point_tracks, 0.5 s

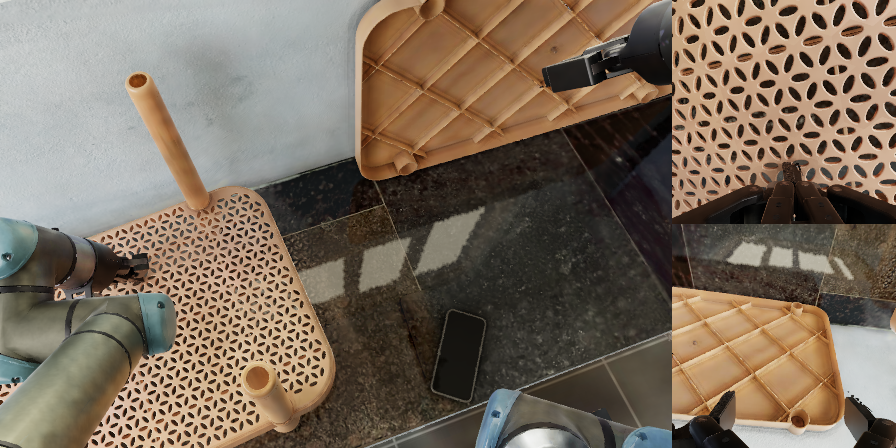R 276 -183 605, -22 -14 97, -91 38 -15, 88. L -347 90 925, 17 20 97, -96 27 11, 0. Camera 1023, 0 -42 -91
0: (665.2, 43.0, 0.489)
1: (618.6, 47.3, 0.613)
2: (538.8, 79.4, 0.597)
10: (94.4, 267.2, 0.809)
11: (131.0, 277.0, 0.926)
12: (141.5, 274.1, 0.924)

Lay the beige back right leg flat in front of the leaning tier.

0: (493.2, 14.2, 0.556)
1: (459.9, 3.4, 0.673)
2: (394.9, 46.6, 0.650)
